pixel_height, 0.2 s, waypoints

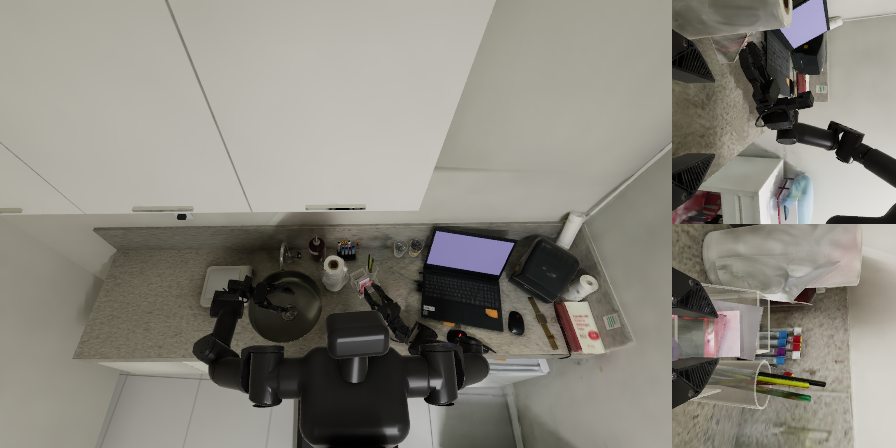R 144 1404 545, -49 16 86, 87 0 50, 36. L -197 1300 444, 97 17 -20, -20 0 -98, 64. Camera 1460, -1 84 54, 100 1 0

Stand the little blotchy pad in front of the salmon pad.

R369288057500500500519 L292302160500500500501
